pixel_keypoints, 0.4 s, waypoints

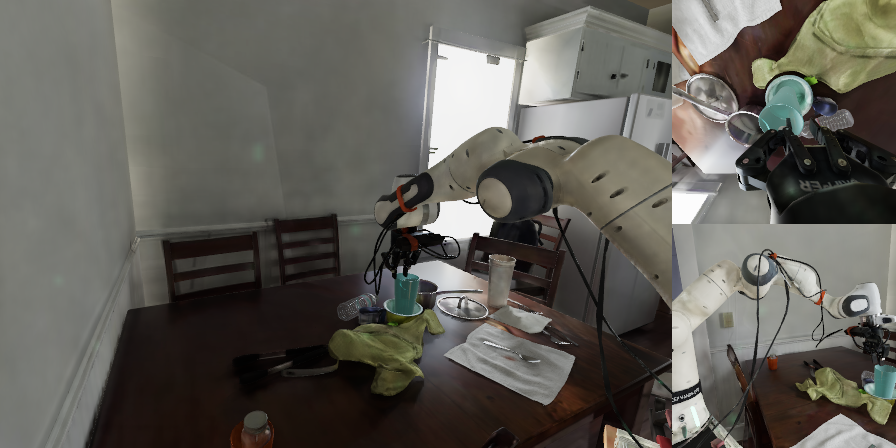R 217 172 1117, 2 92 39, -95 13 -28, 38. Camera 586, 3 -98 -21

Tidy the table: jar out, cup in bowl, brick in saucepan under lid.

R564541515569585516552589513
